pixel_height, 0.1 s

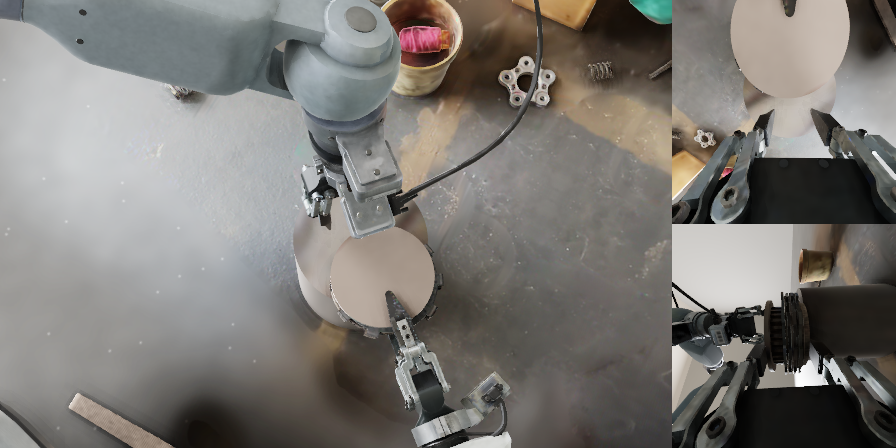R 58 1028 209, -36 0 93, 0 100 0, 51. L 17 1021 307, 4 99 -15, -94 -1 -35, 51. Camera 1204, 0 96 28, 100 0 0

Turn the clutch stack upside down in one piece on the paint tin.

R391304183500500500458 L350198197497499498499
